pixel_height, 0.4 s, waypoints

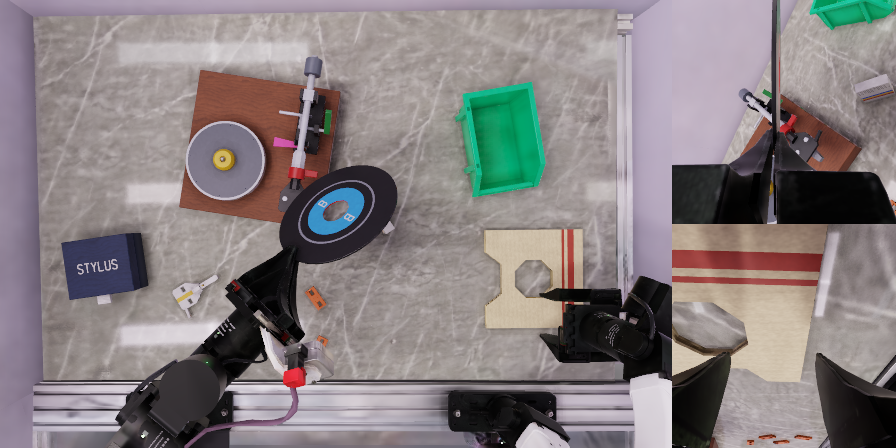R 381 807 -168, 3 100 1, 1 1 -100, 69. L -61 575 -47, 68 24 69, 42 64 -64, 3. Camera 856, -1 100 0, 100 1 0

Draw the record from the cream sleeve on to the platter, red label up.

R550316049499499500501 L278252297481468470497
